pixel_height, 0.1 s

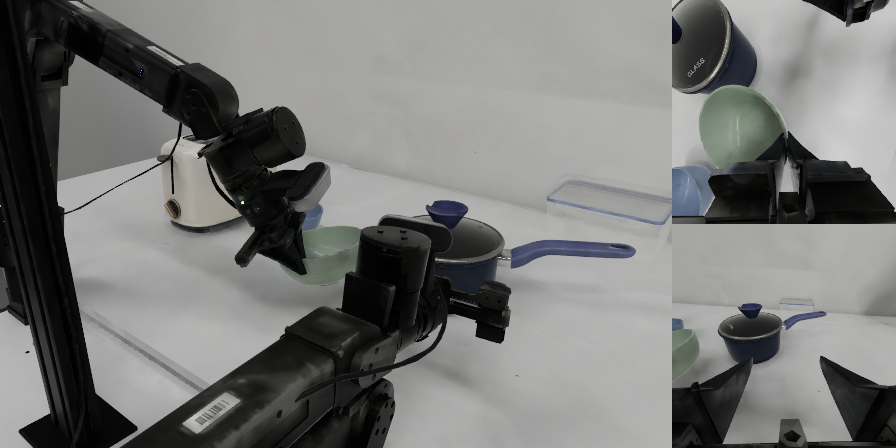R 138 320 589, 56 19 81, 83 -4 -56, 88. L -49 344 685, 45 89 8, -37 26 -89, 3. Camera 433, 0 38 92, 100 0 0

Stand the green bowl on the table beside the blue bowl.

R456285113 L309252096499495501497
